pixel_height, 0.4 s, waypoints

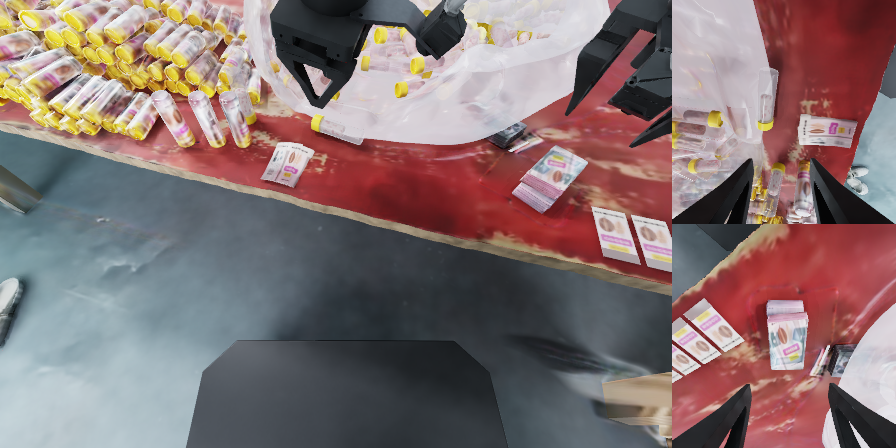R 262 171 218, 10 99 9, -68 0 74, 58. L -12 177 282, -10 97 21, -31 17 -94, 42. Base. Camera 274, 0 86 51, 100 -1 0

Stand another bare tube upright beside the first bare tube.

R610118104500500500501 L369114049495512536501 B500500499
